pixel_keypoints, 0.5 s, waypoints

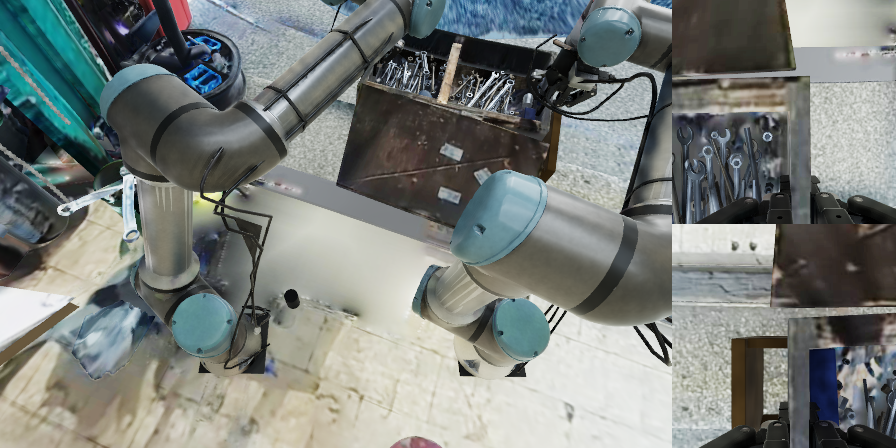R 462 -252 849, 0 45 89, -94 -29 15, 15. L 85 -371 913, 0 45 89, -93 -32 17, 15. Camera 977, 0 -46 -89

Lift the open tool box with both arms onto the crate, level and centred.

R777282495747347497738344495 L575216496563281495571284498
